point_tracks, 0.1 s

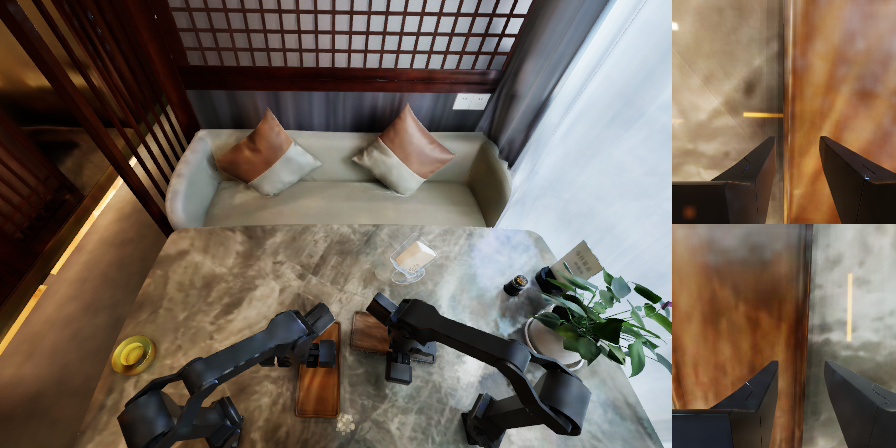R 162 350 783, -2 62 78, -18 77 -62, 29. L -95 368 762, 0 62 78, 100 1 -1, 28. Camera 877, 2 -63 -78
0: (403.1, 336.6, 0.690)
1: (394.7, 341.1, 0.798)
2: (393.9, 359.5, 0.768)
10: (295.9, 348.3, 0.668)
11: (309.8, 360.7, 0.762)
12: (292.0, 360.4, 0.763)

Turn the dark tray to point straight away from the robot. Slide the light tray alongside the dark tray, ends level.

0: (402.8, 338.8, 0.694)
1: (394.3, 343.3, 0.802)
2: (393.5, 360.6, 0.774)
10: (294.2, 350.1, 0.674)
11: (308.0, 362.2, 0.768)
12: (291.2, 361.9, 0.769)
